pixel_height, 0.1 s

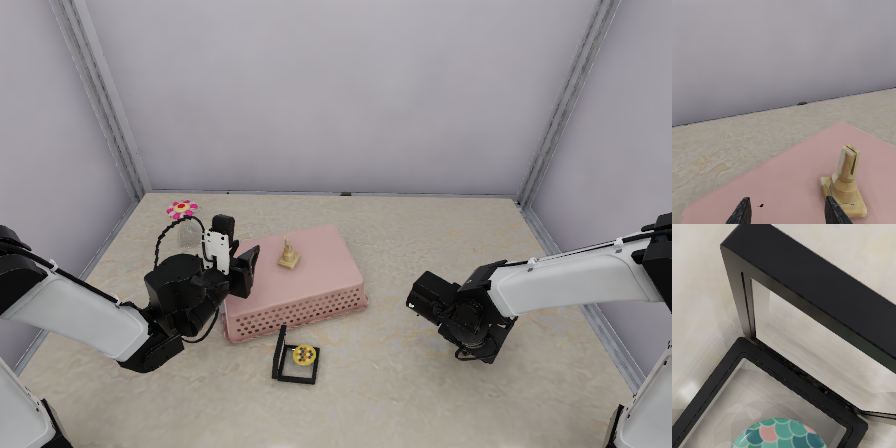R 282 625 417, 39 81 43, 77 -3 -64, 43. L -164 490 517, 32 6 95, 95 0 -32, 42. Camera 650, 1 64 77, 100 -2 0

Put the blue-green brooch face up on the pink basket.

R473332038501500504489 L246249160500500500501
